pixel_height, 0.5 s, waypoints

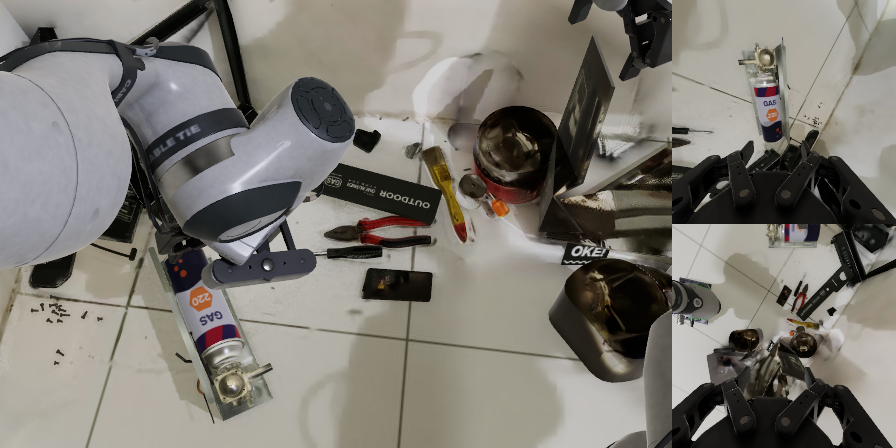R 287 585 579, -1 100 0, -43 0 90, 89. L -167 813 456, -45 89 8, -85 -40 -34, 79. Camera 976, 0 85 52, 100 0 0

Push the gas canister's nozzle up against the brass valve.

done
